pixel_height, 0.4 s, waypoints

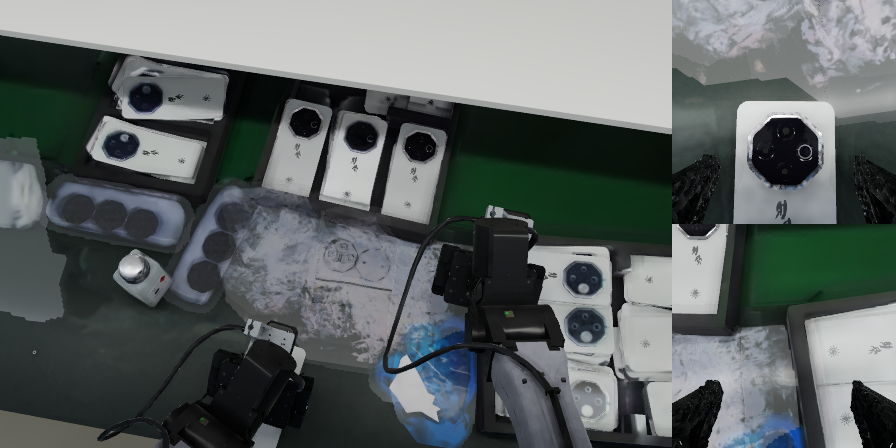R 201 833 266, 13 83 55, 97 0 -24, 85. L -93 923 140, 15 87 47, 96 0 -29, 90. Camera 951, 0 93 37, 100 0 0

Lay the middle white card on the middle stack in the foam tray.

R483268117500500500499 L272373012499500501501
